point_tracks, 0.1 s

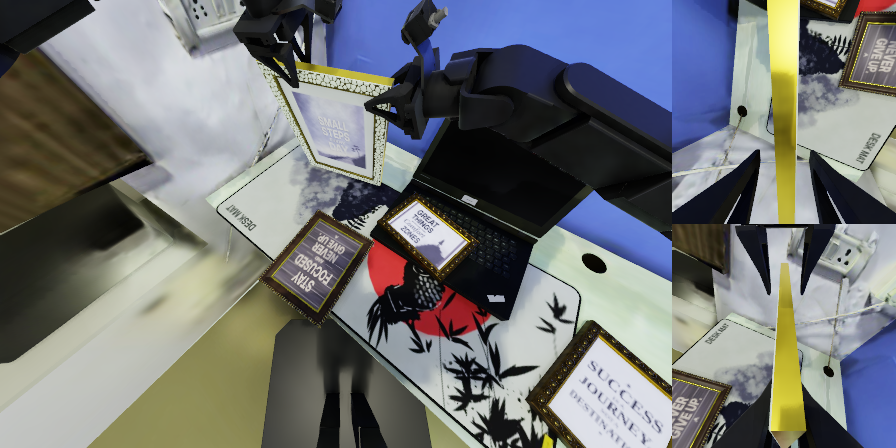R 63 -205 336, -79 -25 56, 39 -91 16, 15. L -63 -260 338, 27 26 93, -41 90 -13, 44. Base. Camera 494, -1 -50 -86
0: (453.0, 93.6, 0.269)
1: (369.4, 110.6, 0.334)
2: (376.9, 93.8, 0.339)
10: (252.4, -33.6, 0.226)
11: (290.5, 85.3, 0.333)
12: (307.1, 55.0, 0.342)
base: (0.000, 0.000, 0.000)

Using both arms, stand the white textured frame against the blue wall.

0: (453.3, 92.9, 0.269)
1: (371.1, 106.0, 0.334)
2: (375.4, 96.3, 0.337)
10: (251.8, -34.1, 0.227)
11: (289.8, 84.9, 0.334)
12: (306.5, 54.3, 0.343)
